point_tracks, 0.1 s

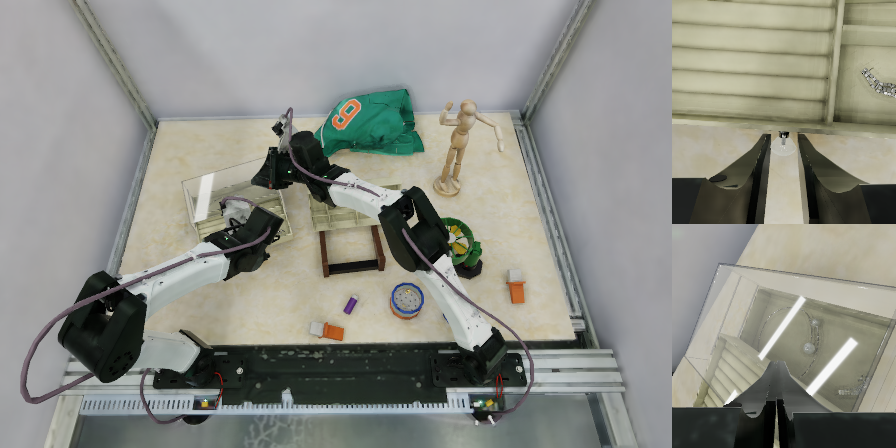R -203 -115 1031, -86 -18 48, 50 -17 85, 0. L -213 67 996, -26 -18 95, 93 -33 19, 19. Camera 952, -3 -50 -87
0: (294.2, 184.8, 0.974)
1: (253.1, 178.8, 1.023)
2: (258.4, 178.2, 1.040)
10: (252.1, 264.7, 0.882)
11: (256.6, 248.7, 1.000)
12: (241.2, 254.1, 0.992)

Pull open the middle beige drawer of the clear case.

0: (295.7, 190.6, 0.989)
1: (257.0, 186.8, 1.046)
2: (262.5, 186.4, 1.062)
10: (252.9, 264.4, 0.882)
11: (258.0, 248.6, 1.000)
12: (243.8, 253.7, 0.994)
